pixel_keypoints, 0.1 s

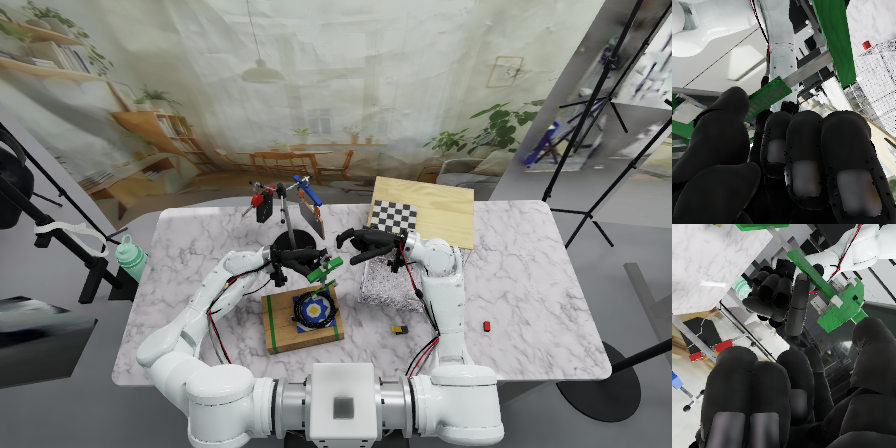R 29 80 1030, -81 47 -35, 59 68 -43, 41, tips -6 -119 195, 14 -159 195, 11 -119 114, 15 -111 103, 21 -115 96. L -35 137 1053, 62 58 -54, 78 -50 37, 18, tips -23 142 198, -17 156 197, -11 118 119, -7 115 105, 2 117 92. Camera 1290, -3 -56 -83

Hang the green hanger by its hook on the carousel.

R541518497501540495513561498t500500500i500499500 L463535500490572497485578503t500500500i500501500
